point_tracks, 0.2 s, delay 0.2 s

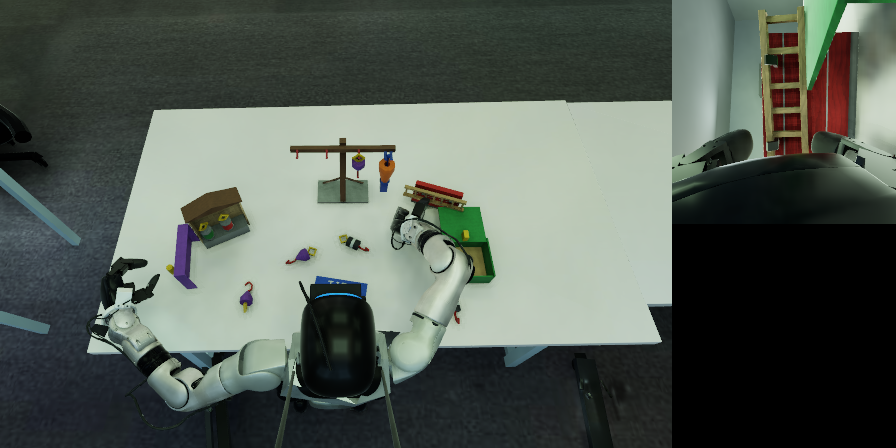R 237 -49 1074, 55 -74 39, 1 47 88, 44, tips -30 60 130, -31 111 124, -56 44 53. L -440 109 934, 61 -49 62, -69 -71 11, 33, tips 24 62 122, 29 107 124, 53 41 49. Camera 995, -2 -48 -88
0: (401.7, 239.2, 1.027)
1: (425.4, 199.8, 1.046)
2: (421.0, 211.8, 1.102)
3: (-0.030, 0.060, 0.130)
4: (-0.031, 0.111, 0.124)
5: (-0.056, 0.044, 0.053)
10: (100.2, 301.2, 0.859)
11: (142.7, 261.9, 0.937)
12: (157.0, 278.2, 0.931)
13: (0.024, 0.062, 0.122)
14: (0.029, 0.107, 0.124)
15: (0.053, 0.041, 0.049)

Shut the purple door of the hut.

0: (401.7, 239.3, 1.027)
1: (425.4, 199.3, 1.044)
2: (420.7, 212.2, 1.104)
10: (106.4, 312.3, 0.895)
11: (146.4, 271.3, 0.961)
12: (159.5, 285.0, 0.949)
13: (0.025, 0.062, 0.123)
